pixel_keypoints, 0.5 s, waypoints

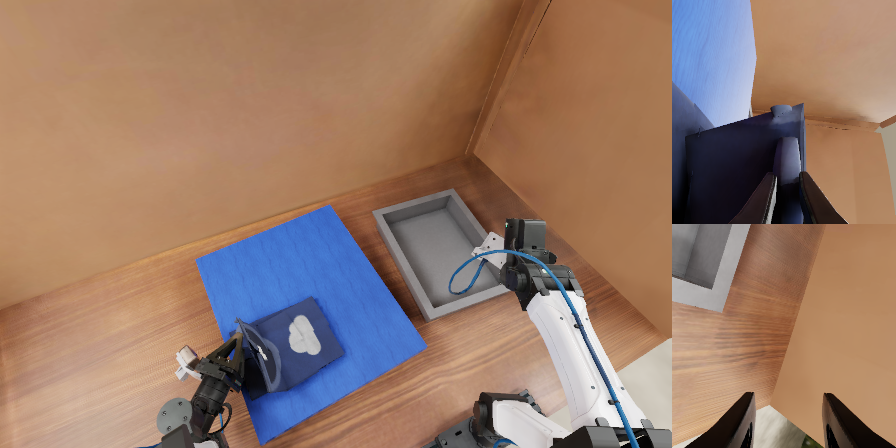R 423 89 773, 57 0 82, 41 -87 -29, 33. L -204 243 753, 32 -75 57, -10 -63 -77, 12. Camera 905, 0 -60 -80

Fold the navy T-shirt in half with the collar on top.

R686570500687578501702544499 L372763495398668486406682504
